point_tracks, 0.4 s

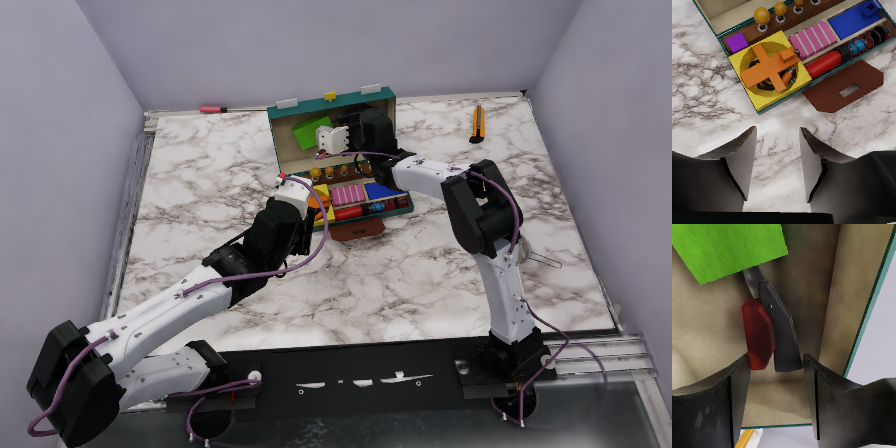R 67 -269 1017, -36 -61 70, -6 -73 -68, 51. L -80 5 844, 26 -48 84, 96 25 -15, 42. Camera 890, -2 -48 -88
0: (383.2, 140.0, 0.933)
1: (362.5, 130.4, 1.041)
2: (362.0, 104.8, 0.993)
10: (276.6, 257.5, 0.743)
11: (312.2, 230.0, 0.840)
12: (284.4, 222.7, 0.849)

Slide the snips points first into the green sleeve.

0: (382.7, 134.9, 0.947)
1: (358.6, 123.8, 1.044)
2: (356.6, 113.3, 1.025)
10: (276.5, 257.5, 0.743)
11: (312.2, 230.0, 0.840)
12: (284.4, 222.6, 0.849)
